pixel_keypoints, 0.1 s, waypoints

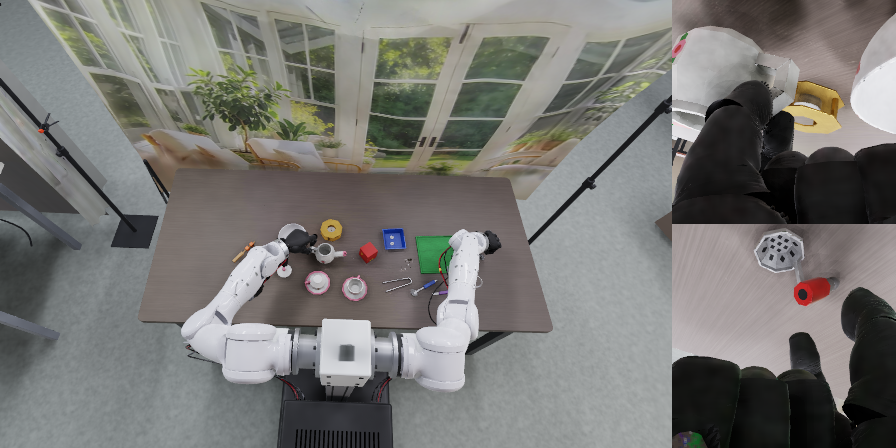R 606 87 1517, -2 -1 100, -100 0 -2, 30, tips 8 -121 196, 12 -165 192, -3 -123 118, 10 -123 107, 24 -121 99. L -92 93 1466, 67 46 58, 17 -86 49, 8, tips -13 131 192, -16 148 189, -28 122 116, -12 121 111, 6 120 103. Camera 1408, 2 -49 -87

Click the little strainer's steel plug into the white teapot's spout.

R659535500654531500639532500t501500500i500501500 L455516501478533499476538503t500500500i500500500
